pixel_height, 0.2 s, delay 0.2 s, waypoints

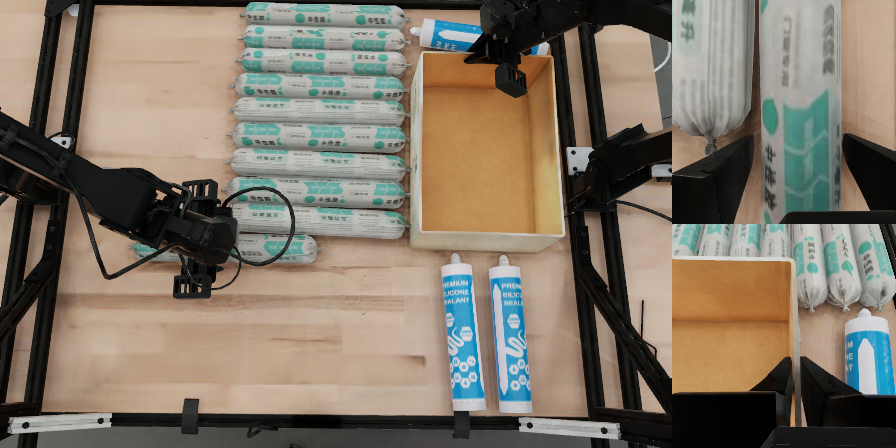R 225 813 494, -63 78 3, 4 -1 100, 3. L -181 897 195, 31 95 0, -1 1 -100, 58. Camera 915, 1 97 25, 100 -1 0

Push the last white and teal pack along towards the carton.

R470057102501500500497 L218248019500499501501
